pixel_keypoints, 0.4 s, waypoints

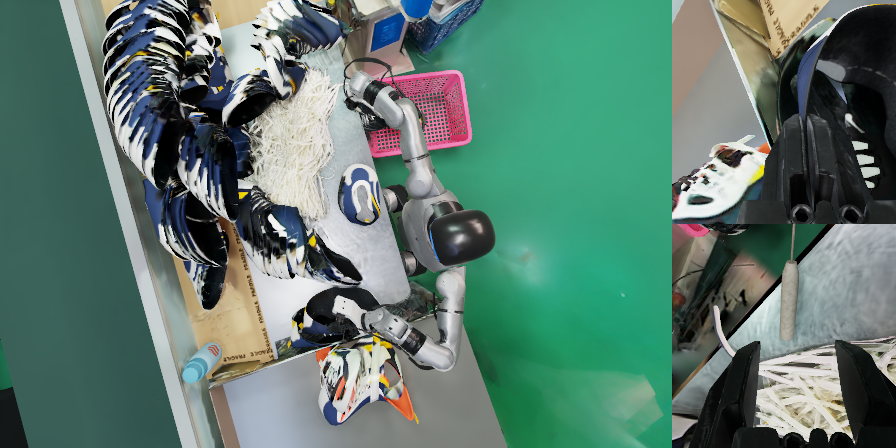R 57 -387 1268, -8 -1 100, -53 85 -3, 43. L -16 303 1165, -81 29 52, 16 -73 66, 3. Camera 1322, 0 -4 -100

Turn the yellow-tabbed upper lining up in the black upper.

R523300500524303500512332500 L529658500494658497493666504
